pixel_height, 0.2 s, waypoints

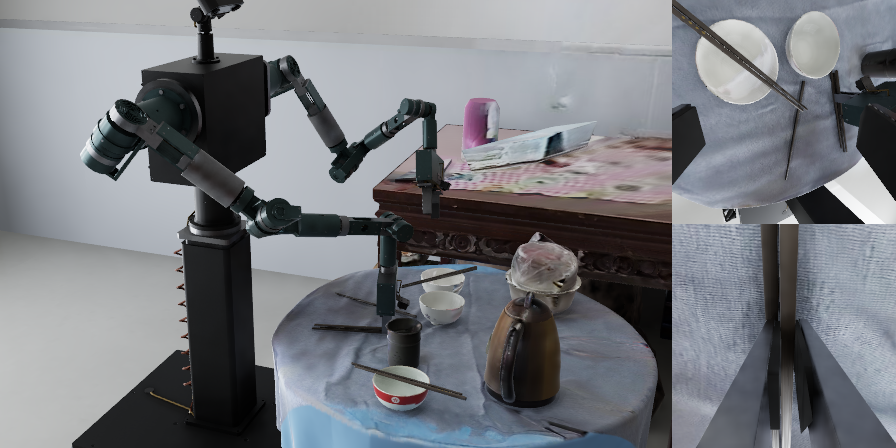R 127 911 1737, 1 100 1, -12 1 -99, 6. L 259 690 1989, 0 88 -48, -35 -45 -82, 80. Camera 929, 0 34 94, 100 0 0

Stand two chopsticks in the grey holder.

R388313063500501501494 L431211239500499500500
